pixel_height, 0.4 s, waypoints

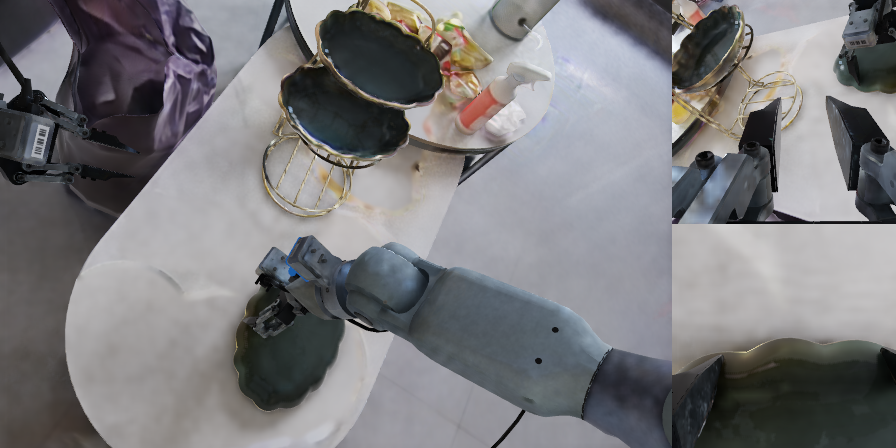R 180 823 233, -31 94 16, 46 0 89, 88. L -35 557 296, 90 42 14, -8 45 -89, 25. Camera 842, 33 86 40, 93 -35 0

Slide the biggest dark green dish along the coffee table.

R292321022500500500499 L127163285500500500501
